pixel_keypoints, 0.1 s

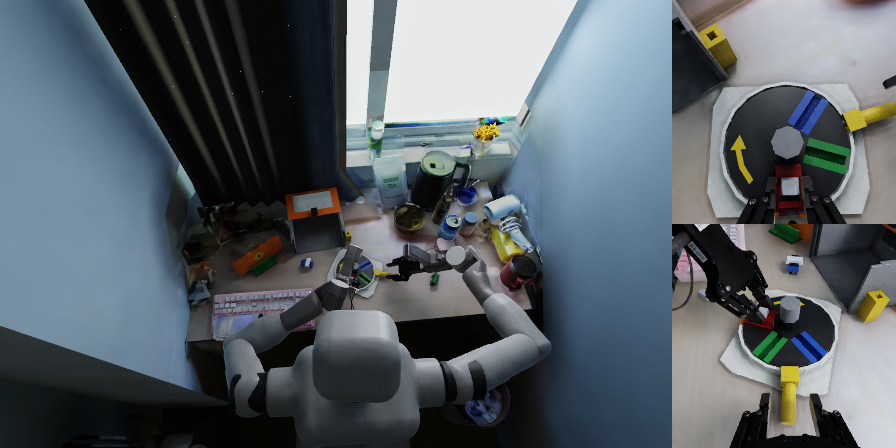R 197 171 1377, -80 22 56, 10 -87 49, 39. L 54 199 1374, 25 -4 97, 91 34 -22, 24. Camera 1335, -2 -50 -87

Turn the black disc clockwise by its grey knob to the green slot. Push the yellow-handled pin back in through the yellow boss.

R584562500554579502554561498 L506595487522584485508576487
